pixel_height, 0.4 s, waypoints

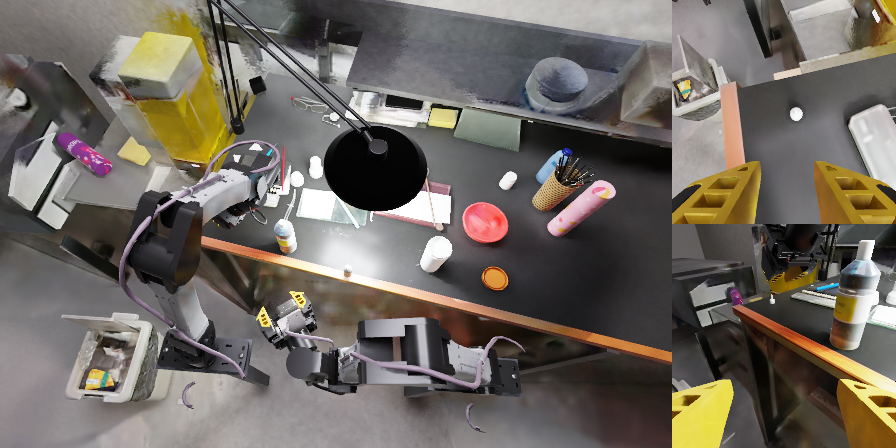R -130 838 223, -52 12 85, 86 1 52, 66. L -292 830 467, -61 76 22, 42 9 90, 33. Camera 908, 0 89 46, 100 0 0

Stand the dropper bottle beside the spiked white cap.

R272295068500504499491 L257213192495549470501
